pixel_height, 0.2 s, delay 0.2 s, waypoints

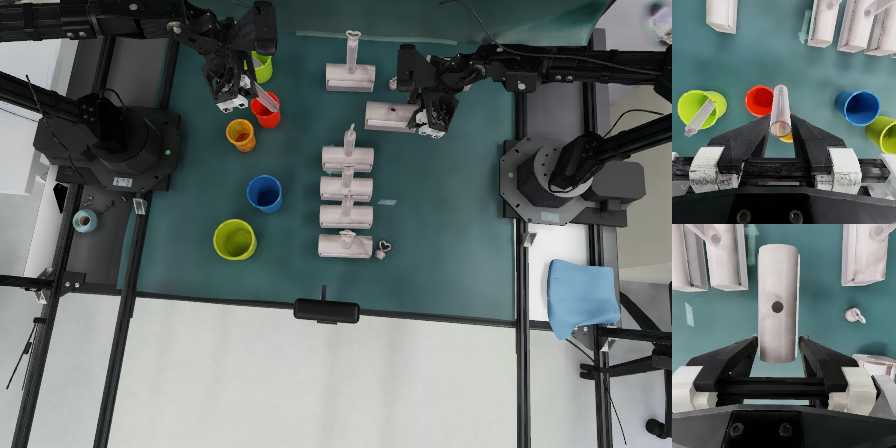R 167 794 398, -39 92 2, 8 1 100, 45. L -148 697 400, 35 94 0, 9 -3 -100, 19. Camera 901, 1 98 20, 100 -1 0

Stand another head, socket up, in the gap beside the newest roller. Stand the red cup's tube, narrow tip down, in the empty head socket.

R386119104501496503455 L270096221502503500481
